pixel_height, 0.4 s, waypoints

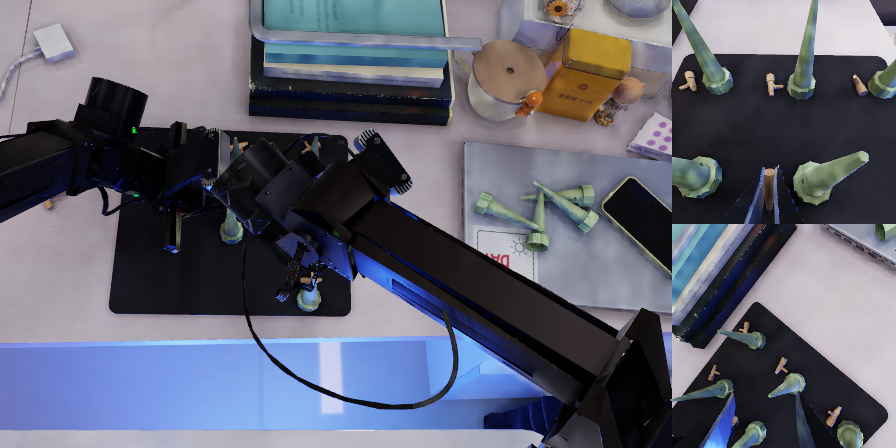R 69 703 323, 21 79 58, 65 33 -68, 41. L -49 813 363, 82 58 2, 3 -1 -100, 7. Camera 849, 10 92 38, 99 -11 0

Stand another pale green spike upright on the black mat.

R361195136493516520499 L232203026501499501511
